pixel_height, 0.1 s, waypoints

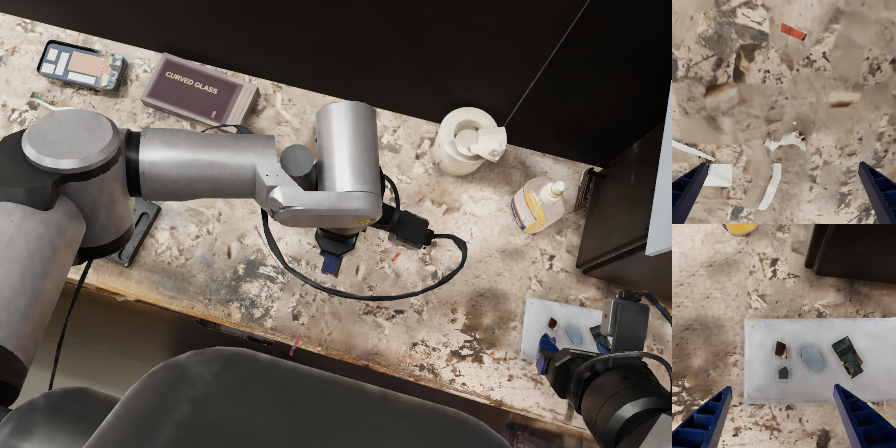R 318 803 34, 8 89 44, 98 0 -18, 69. L 11 857 209, 0 100 0, -27 0 -96, 102. Camera 905, 0 97 25, 100 0 0

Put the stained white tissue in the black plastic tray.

R574348102501500500501 L343231042500500499458
